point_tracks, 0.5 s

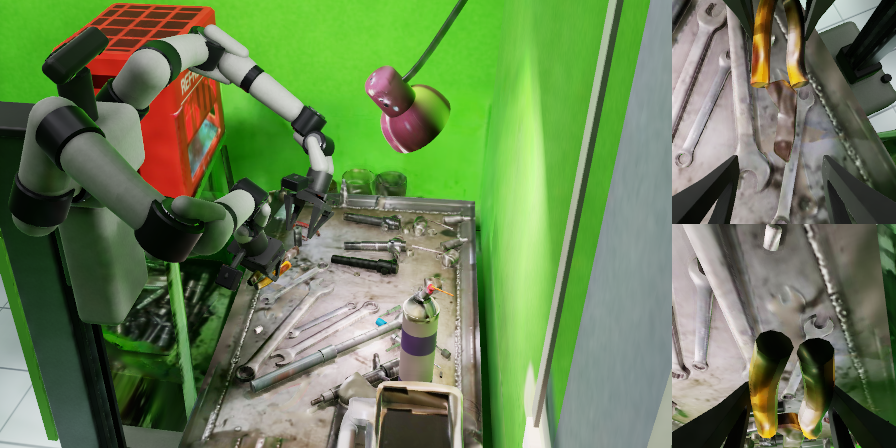R -147 102 1630, 19 64 74, -83 -30 47, 48. L -78 12 1700, -34 94 0, -83 -30 46, 53. Camera 1077, 0 -84 -54
0: (250.4, 236.3, 1.541)
1: (278.8, 277.8, 1.614)
2: (253.4, 267.3, 1.646)
10: (319.0, 177.9, 1.700)
11: (286.6, 224.3, 1.717)
12: (313.9, 234.6, 1.683)

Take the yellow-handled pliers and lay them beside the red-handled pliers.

0: (250.5, 236.2, 1.541)
1: (270.6, 274.3, 1.624)
2: (261.5, 270.5, 1.636)
10: (310.4, 194.8, 1.696)
11: (278.1, 241.1, 1.714)
12: (305.7, 251.9, 1.679)
